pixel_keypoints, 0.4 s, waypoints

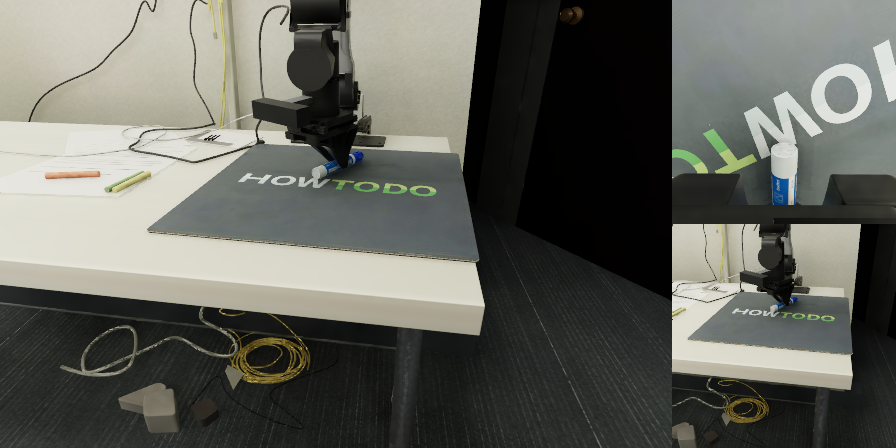R 8 -110 731, 2 87 48, -76 -30 57, 16. Camera 253, -1 -89 -45

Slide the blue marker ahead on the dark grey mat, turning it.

R501280464506395467501391461
